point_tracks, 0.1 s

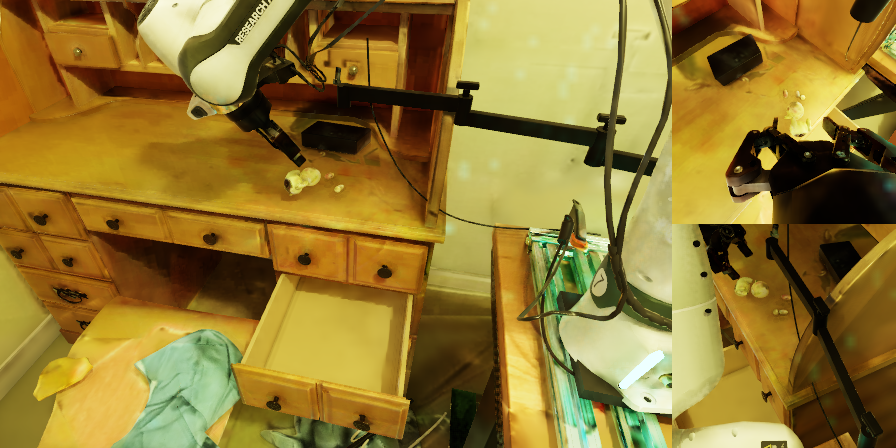R -88 -140 805, 48 46 74, 54 51 -67, 76. Camera 509, 0 -79 -61
0: (253.9, 114.8, 0.716)
1: (281.1, 145.4, 0.837)
2: (303.6, 164.2, 0.773)

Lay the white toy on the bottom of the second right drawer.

0: (265.0, 126.4, 0.738)
1: (289.7, 154.5, 0.860)
2: (312.3, 173.7, 0.796)
